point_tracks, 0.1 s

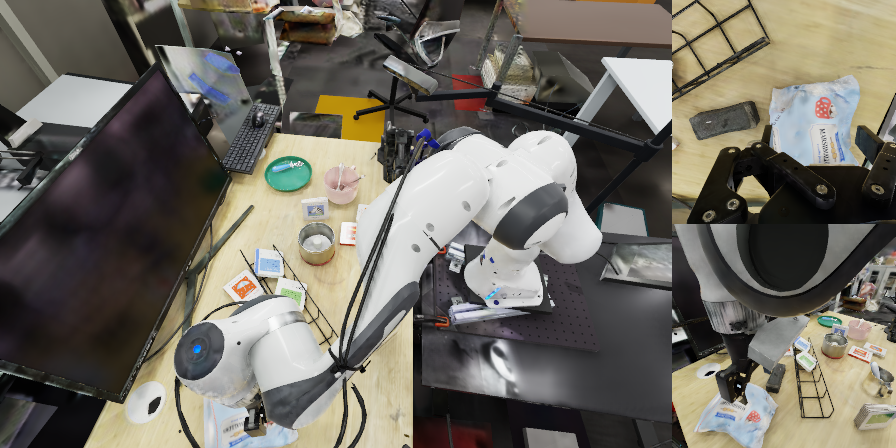R -146 359 690, 7 59 80, 11 79 -60, 87. Camera 925, 0 -60 -80
0: (250.0, 383.2, 0.594)
1: (266.6, 367.9, 0.722)
2: (265.8, 424.5, 0.658)

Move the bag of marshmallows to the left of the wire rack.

done
